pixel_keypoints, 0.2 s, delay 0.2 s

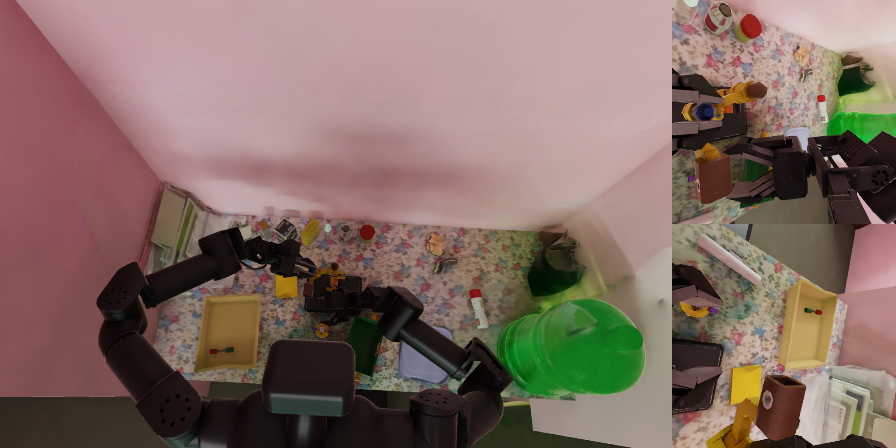R -40 267 1229, -72 29 63, -10 -94 31, 63. L -81 143 1209, 75 37 55, -15 91 -40, 18. Camera 1399, 1 -40 -92

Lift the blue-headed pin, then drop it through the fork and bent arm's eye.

R505626496489659510483615512 L442551500473581498475558503
